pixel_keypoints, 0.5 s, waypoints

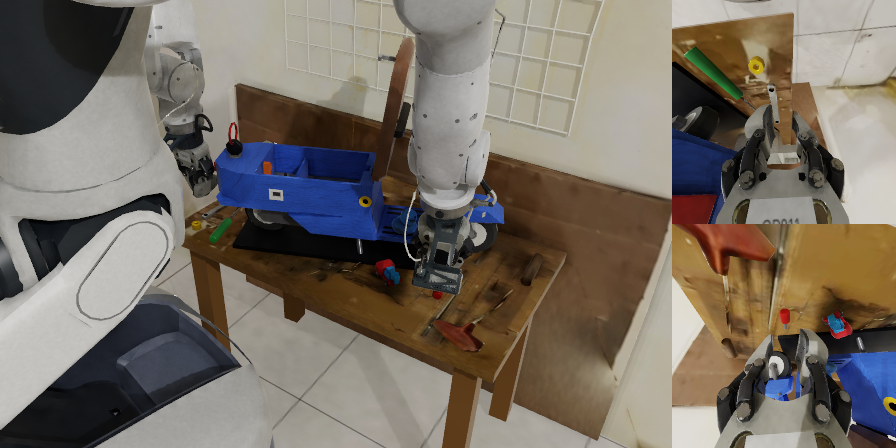R 173 75 1016, 6 71 70, -94 -19 28, 31. L -276 -70 1249, 6 78 62, -80 -33 50, 24. Camera 684, 0 -84 -55

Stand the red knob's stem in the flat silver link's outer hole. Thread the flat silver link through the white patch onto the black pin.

R606511517618591516586580517 L355388500359458501376469498
